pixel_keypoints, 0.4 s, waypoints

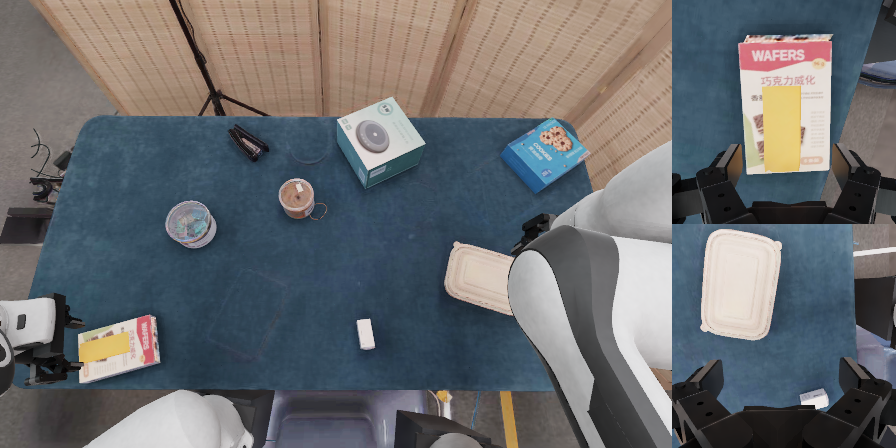R 280 86 549, -2 40 92, -12 91 -39, 85. L -488 226 679, 6 40 92, 25 88 -40, 66. Camera 844, 0 -36 -93

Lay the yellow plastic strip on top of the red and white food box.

L188669506240718502242645506
